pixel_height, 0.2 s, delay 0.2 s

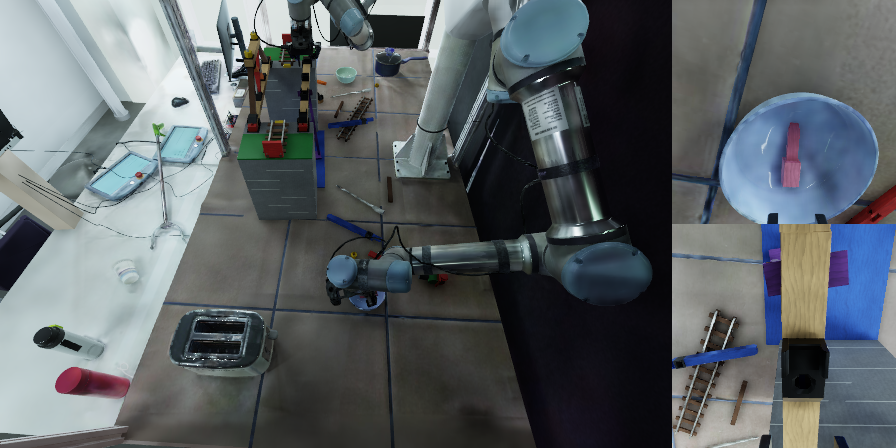R -120 602 1225, -1 94 35, -100 0 -2, 44. L 128 912 369, 35 91 22, -26 -13 96, 27. Camera 1019, 1 82 57, 100 -1 0

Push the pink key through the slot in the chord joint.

R305063418500500500499 L373289078488506513501
